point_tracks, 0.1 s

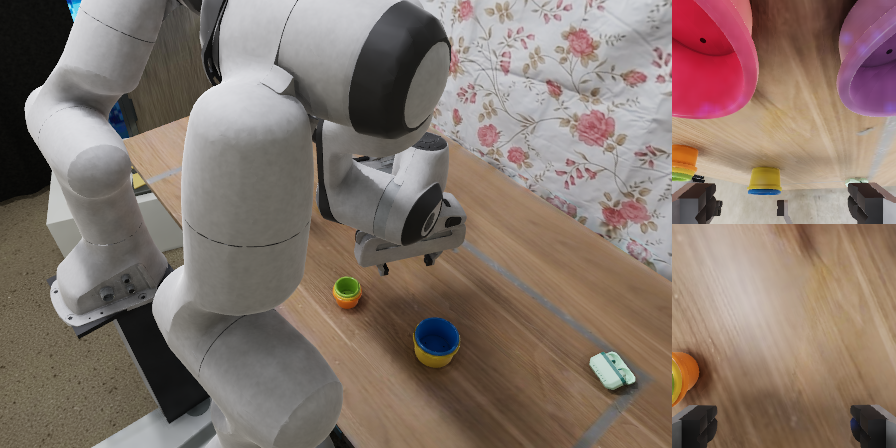R 133 76 998, 0 72 70, 96 -19 20, 78. L 138 -30 1108, 22 96 -17, 96 -18 19, 76. Camera 837, 0 -71 -70
0: (413.4, 218.0, 0.914)
1: (382.0, 269.7, 0.988)
2: (430.8, 259.1, 1.007)
10: (388.6, 155.5, 1.129)
11: (423.6, 205.5, 1.117)
12: (380.2, 213.8, 1.099)

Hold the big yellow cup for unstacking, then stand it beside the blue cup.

0: (419.6, 238.2, 0.868)
1: (385.5, 287.6, 0.947)
2: (438.3, 280.8, 0.958)
10: (402.0, 168.3, 1.099)
11: (435.6, 221.4, 1.087)
12: (389.7, 228.2, 1.073)
